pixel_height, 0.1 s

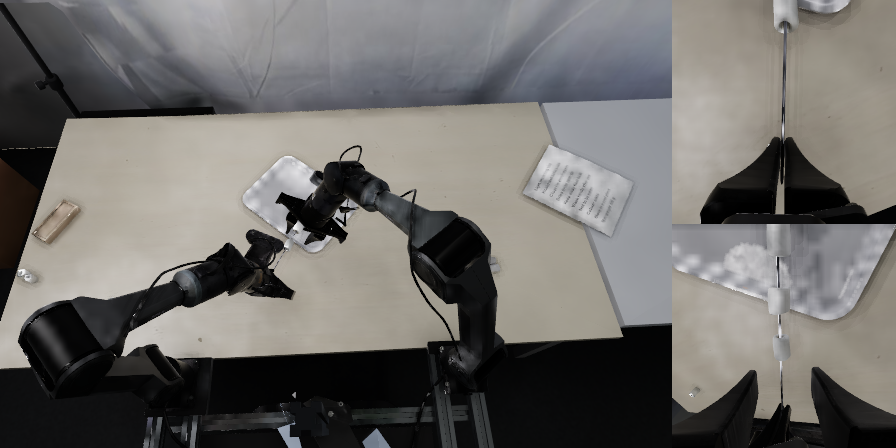R -79 814 395, -44 89 -8, 83 38 -40, 41. L -152 853 293, 10 97 23, 92 0 -40, 2. Camera 925, 0 89 46, 100 0 0

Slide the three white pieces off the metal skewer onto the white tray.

R297235107496500499499 L265286077499499501498
